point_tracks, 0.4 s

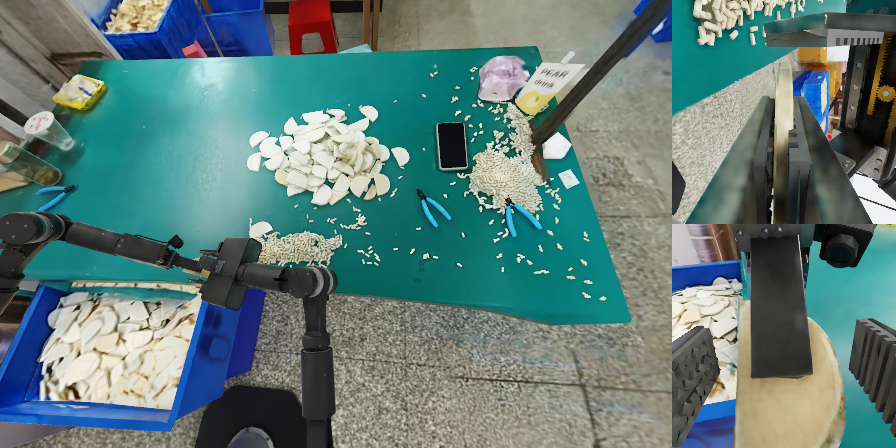R -311 98 616, -88 -3 47, 23 -90 38, 58. L -324 100 624, 91 33 27, 35 -24 -90, 5. Camera 686, -8 -40 -91
0: (238.2, 272.2, 0.560)
1: (193.9, 282.9, 0.602)
2: (208.2, 250.4, 0.631)
10: (140.8, 251.1, 0.592)
11: (196.7, 266.2, 0.613)
12: (197.9, 267.3, 0.635)

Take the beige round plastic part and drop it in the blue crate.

0: (245.5, 273.0, 0.551)
1: (200.1, 283.6, 0.593)
2: (214.2, 250.8, 0.622)
10: (130.3, 248.7, 0.587)
11: (187.2, 264.2, 0.610)
12: (188.4, 265.1, 0.628)
